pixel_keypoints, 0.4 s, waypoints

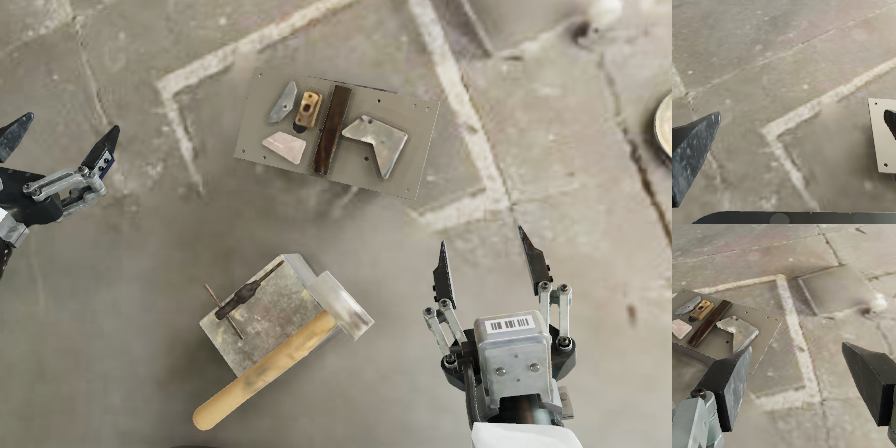R 120 17 496, -2 -79 61, 96 -19 -22, 61. L -259 -103 602, 30 -78 55, 95 17 -27, 101. Camera 728, -25 -2 -97

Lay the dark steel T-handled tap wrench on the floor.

R645712539562572555613518564
